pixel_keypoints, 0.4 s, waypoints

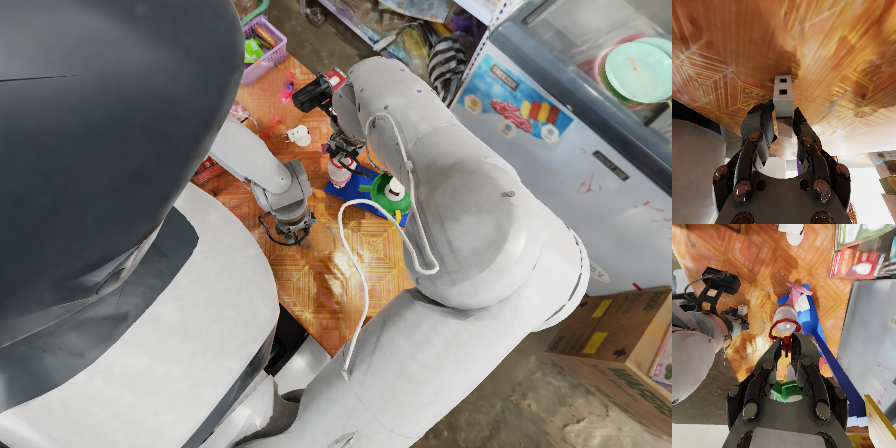R 14 -155 750, -18 9 98, 77 -61 19, 13. L -91 24 920, 5 40 92, 91 -40 13, 21. Camera 925, 1 -28 -96

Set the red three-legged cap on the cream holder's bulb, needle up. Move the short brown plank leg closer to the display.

R520360500502395501511384499 L457484501475507502454521499
